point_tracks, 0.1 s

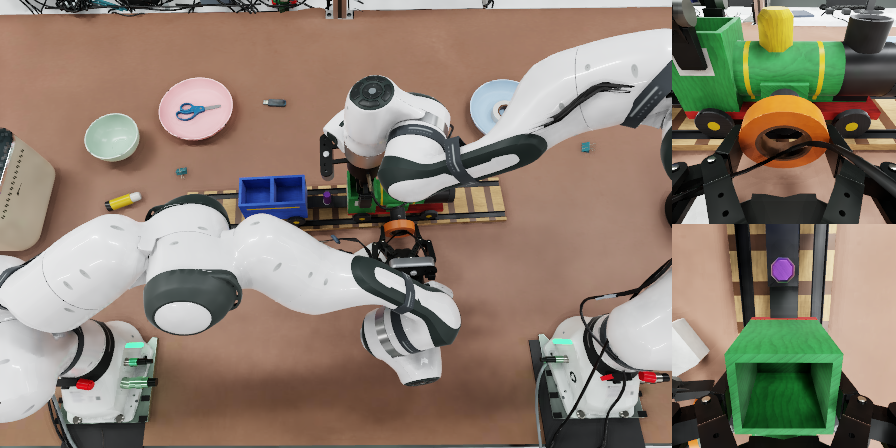R 60 -81 1029, 1 36 93, -4 -93 36, 73. L 147 12 1042, -4 -81 59, 100 -4 0, 73. Camera 1035, -1 -36 -93
0: (364.9, 163.5, 0.917)
1: (363.5, 207.5, 1.013)
2: (361.0, 170.9, 1.046)
10: (405.5, 274.1, 0.972)
11: (418.7, 228.3, 1.042)
12: (379.0, 230.0, 1.042)

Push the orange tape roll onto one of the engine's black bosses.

0: (363.3, 164.0, 0.919)
1: (361.6, 199.8, 1.022)
2: (360.2, 178.9, 1.041)
10: (404.7, 271.6, 0.975)
11: (409.4, 227.0, 1.047)
12: (387.0, 227.9, 1.047)
